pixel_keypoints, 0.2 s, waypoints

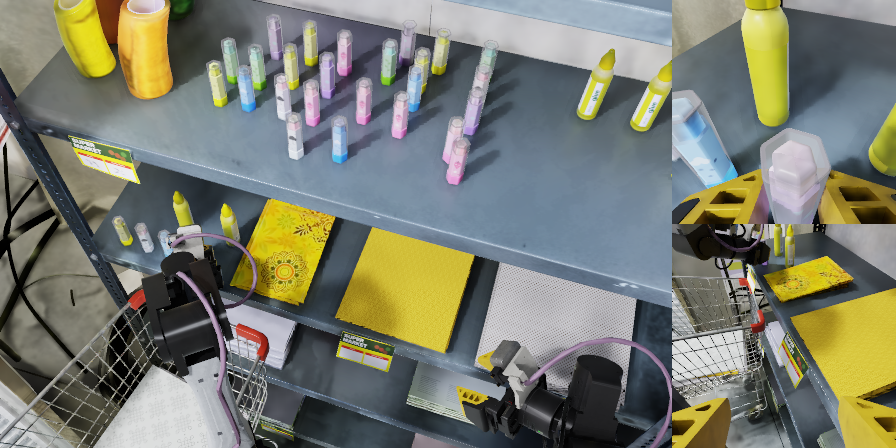R 205 226 980, -73 -29 62, 63 -63 45, 55. L -274 53 1281, -16 -54 82, 98 -15 10, 23. Camera 1124, 0 -57 -82

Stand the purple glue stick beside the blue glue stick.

R713784500623759498651700501 L357600504366539503349543504
